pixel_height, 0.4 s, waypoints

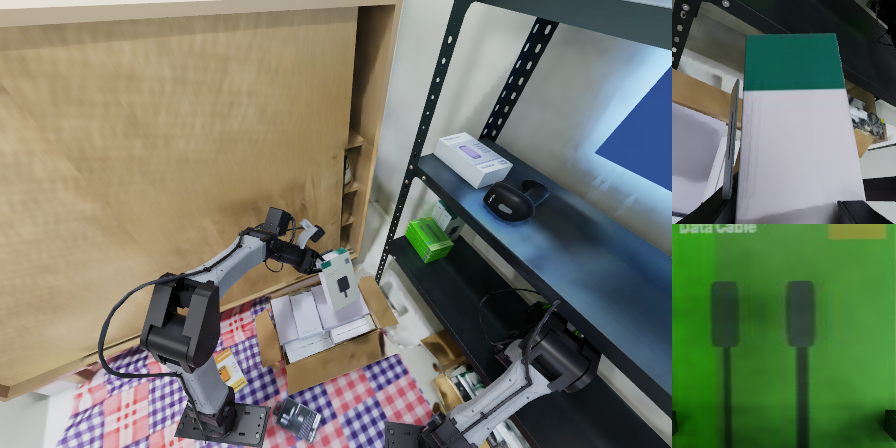R 700 750 314, 90 6 44, 44 0 -90, 88. L -14 651 423, 83 55 6, 43 -57 -71, 38. Camera 1214, 2 74 67, 100 -3 0

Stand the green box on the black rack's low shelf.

R563318463501499500493 L324263570503501499493
